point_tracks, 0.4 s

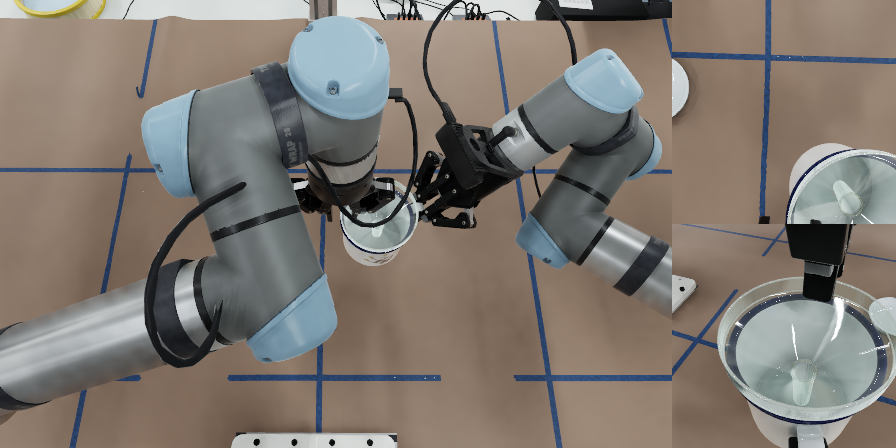R 121 -15 683, -61 47 64, -34 -88 33, 15. L 8 -16 614, 1 33 94, 100 0 -1, 28. Camera 785, 1 -35 -94
0: (474.2, 173.0, 0.607)
1: (417.1, 224.3, 0.678)
2: (408.2, 204.8, 0.689)
10: (342.3, 175.2, 0.501)
11: (358.6, 212.5, 0.614)
12: (325.2, 212.5, 0.614)

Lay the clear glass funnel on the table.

0: (474.2, 173.0, 0.607)
1: (415.1, 220.0, 0.680)
2: (410.1, 209.0, 0.687)
10: (340.5, 176.2, 0.504)
11: (347.4, 213.1, 0.617)
12: (333.4, 213.1, 0.617)
